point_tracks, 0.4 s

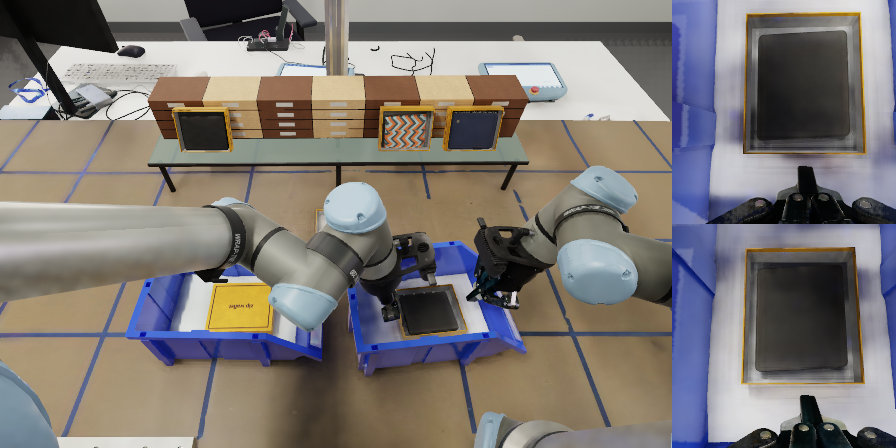R 267 141 741, -34 62 71, -11 -78 62, 0. L 107 154 729, 28 58 77, 11 77 -62, 0. Camera 759, 0 -62 -78
0: (515.7, 262.9, 0.655)
1: (475.8, 301.3, 0.734)
2: (472.3, 292.1, 0.747)
10: (380.0, 274.9, 0.636)
11: (393.0, 309.4, 0.722)
12: (390.8, 299.9, 0.735)

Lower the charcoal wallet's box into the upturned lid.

0: (515.2, 264.5, 0.659)
1: (475.7, 302.6, 0.738)
2: (472.2, 293.4, 0.751)
10: (379.1, 276.9, 0.640)
11: (392.1, 311.2, 0.726)
12: (390.0, 301.7, 0.738)
